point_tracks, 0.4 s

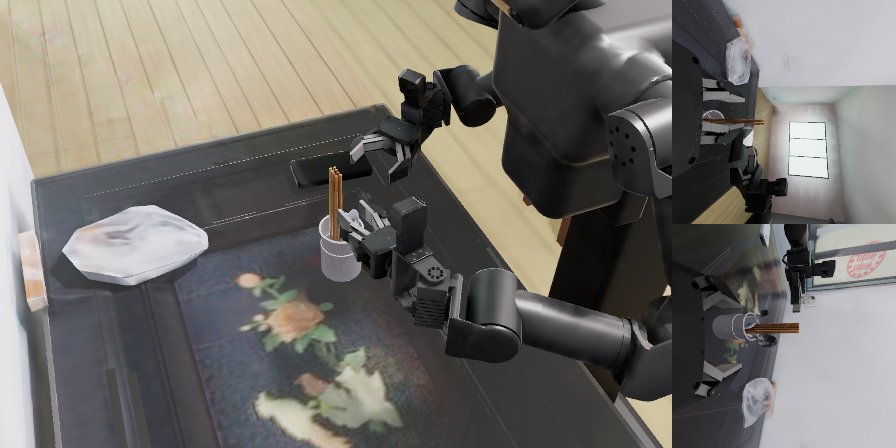R 64 -105 1406, -61 64 -47, -79 -43 44, 84. L 29 -15 1202, -52 -57 64, 85 -37 38, 35. Camera 1033, 0 -73 -68
0: (405.3, 131.8, 1.463)
1: (392.2, 179.6, 1.383)
2: (347.8, 157.9, 1.429)
10: (396.5, 259.1, 1.126)
11: (368.1, 209.0, 1.212)
12: (339.6, 221.2, 1.192)

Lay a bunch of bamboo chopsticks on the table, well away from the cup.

0: (413.0, 136.6, 1.461)
1: (400.0, 183.0, 1.379)
2: (355.6, 162.0, 1.426)
10: (394.0, 250.6, 1.135)
11: (368.5, 200.6, 1.221)
12: (340.1, 211.3, 1.202)
